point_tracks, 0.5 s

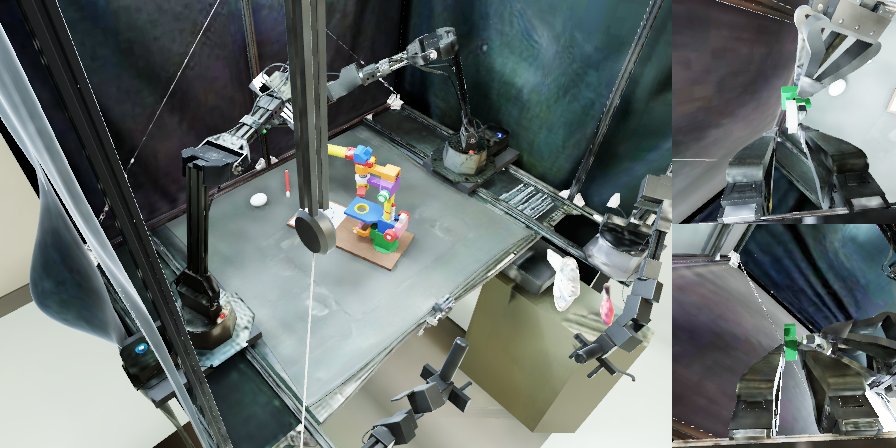R -182 -276 1336, -77 52 -37, 37 -10 -92, 11. L -197 -273 1279, -52 26 82, 71 66 24, 20. Camera 1017, 0 -71 -71
0: (304.3, 104.5, 1.380)
1: (268.0, 124.9, 1.351)
2: (270.8, 121.6, 1.322)
10: (280.0, 98.2, 1.181)
11: (266.4, 125.2, 1.283)
12: (254.9, 114.2, 1.274)

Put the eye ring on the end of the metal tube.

0: (304.3, 104.5, 1.380)
1: (268.5, 124.3, 1.346)
2: (270.3, 122.2, 1.327)
10: (279.8, 99.7, 1.183)
11: (265.9, 126.8, 1.285)
12: (254.6, 115.9, 1.276)
